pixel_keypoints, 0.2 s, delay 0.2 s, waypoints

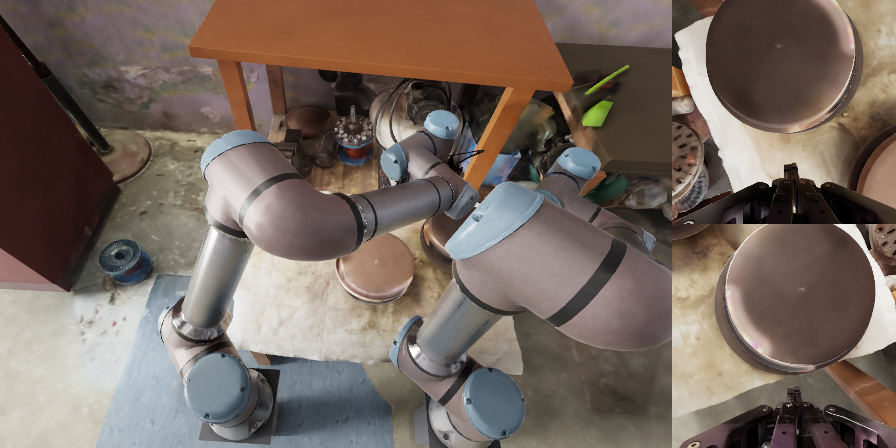R 500 44 998, -3 56 83, 40 -75 53, 0. L 242 -51 1055, 0 57 82, -40 76 -52, 0. Camera 951, 2 -57 -82

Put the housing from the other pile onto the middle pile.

R700484502678525502679517502 L591434503582479500584469505
